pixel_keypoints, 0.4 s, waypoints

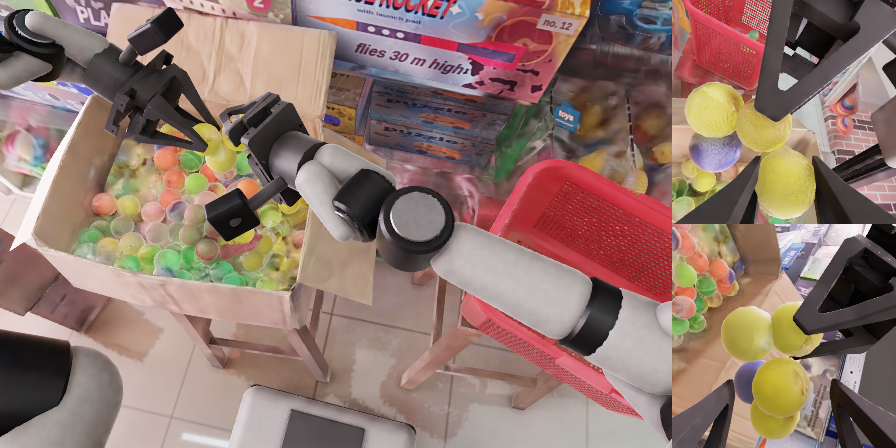R -109 -103 578, -68 -36 64, -35 -60 -71, 63. L -156 -105 580, 80 54 25, -26 70 -66, 31. Camera 1558, -1 -40 -91

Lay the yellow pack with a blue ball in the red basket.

R467410512421404513385324509 L276274500365375518372360482
